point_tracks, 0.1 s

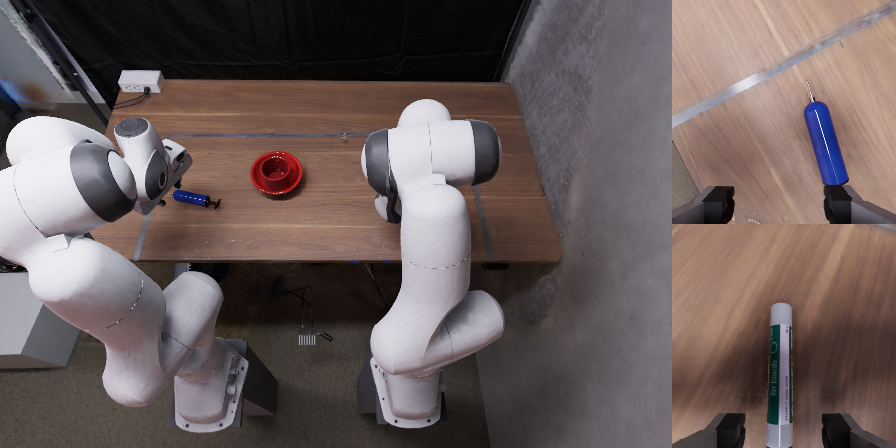R 233 -91 1279, 25 35 90, 41 81 -43, 44. L -463 -85 1137, -7 45 89, 48 -77 42, 53. Camera 1112, 2 -47 -88
0: (407.0, 177.5, 1.171)
1: (405.5, 187.1, 1.293)
2: (415.5, 203.0, 1.266)
10: (155.6, 169.1, 1.030)
11: (177.9, 183.9, 1.152)
12: (160.7, 203.3, 1.121)

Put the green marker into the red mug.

0: (405.9, 179.5, 1.184)
1: (405.7, 190.4, 1.303)
2: (413.2, 202.7, 1.282)
10: (155.6, 169.0, 1.030)
11: (178.0, 183.8, 1.152)
12: (160.7, 203.4, 1.121)
